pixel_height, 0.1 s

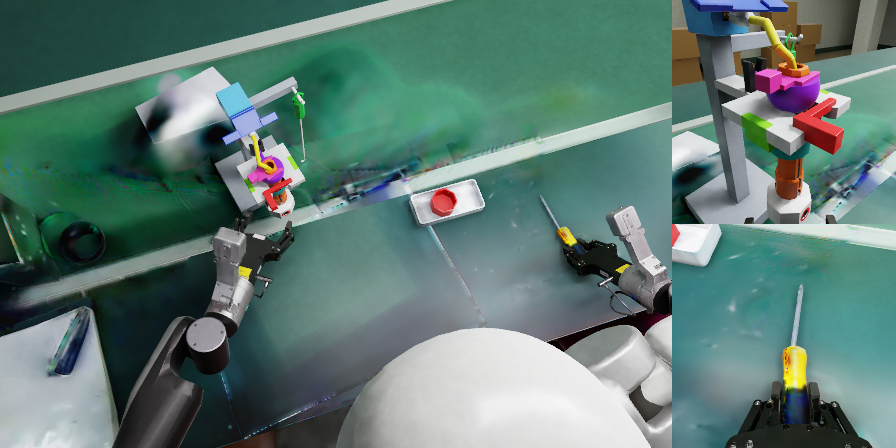R 486 1041 300, -32 72 61, 88 0 47, 27. L -124 921 312, 28 34 90, 96 -2 -29, 69. Camera 1059, 0 95 32, 100 0 0

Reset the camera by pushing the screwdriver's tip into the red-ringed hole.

R580243060498499503473 L268224139500500500501
